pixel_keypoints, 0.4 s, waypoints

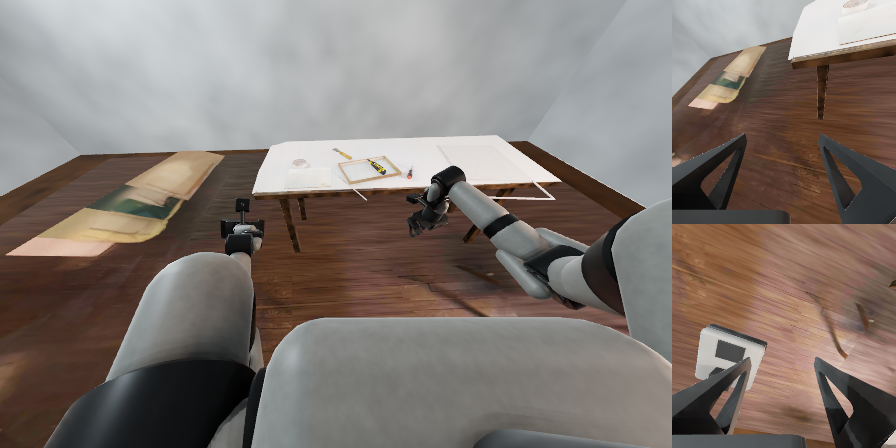R 316 26 700, 0 59 81, 92 -31 23, 77. L -346 4 712, -38 -22 90, 92 1 39, 89. Base. Camera 593, -2 -69 -72

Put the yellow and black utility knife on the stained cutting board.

R602459468580505456599493460 L377508418395492428358494398
